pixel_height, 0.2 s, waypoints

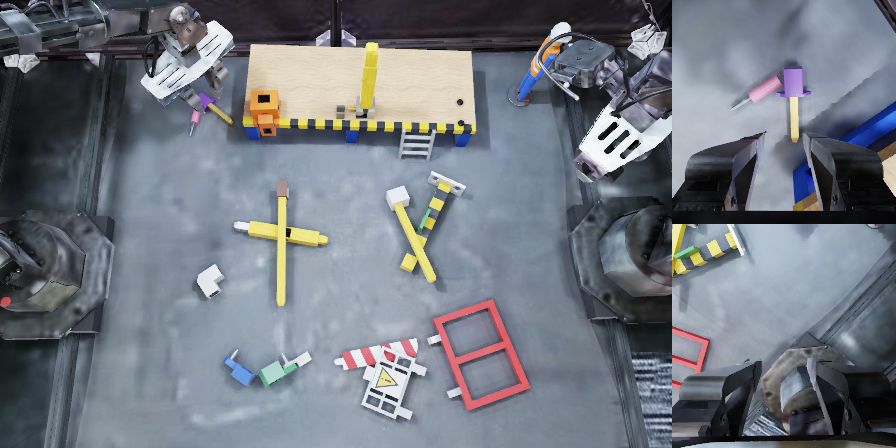R 339 575 273, 0 100 0, 76 0 65, 39. L -215 725 459, -3 100 2, 67 0 75, 29. Camera 787, 0 95 31, 100 0 0

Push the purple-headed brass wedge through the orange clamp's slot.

R595163212500500500501 L209096057502496499499
